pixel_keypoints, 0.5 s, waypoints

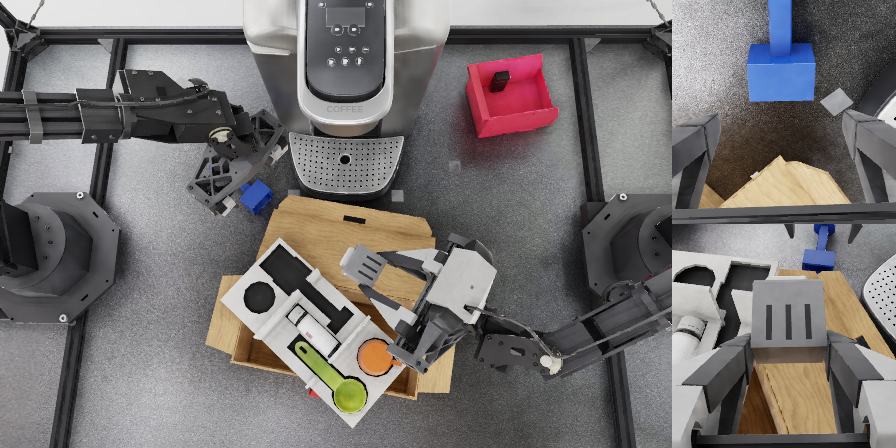R 48 59 620, -77 -32 56, 51 -83 23, 37. L -130 -60 782, 2 27 96, 65 -74 19, 69. Camera 815, -2 -27 -96

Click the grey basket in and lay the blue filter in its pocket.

R630636500530599502550550498 L407417581440428569401490570
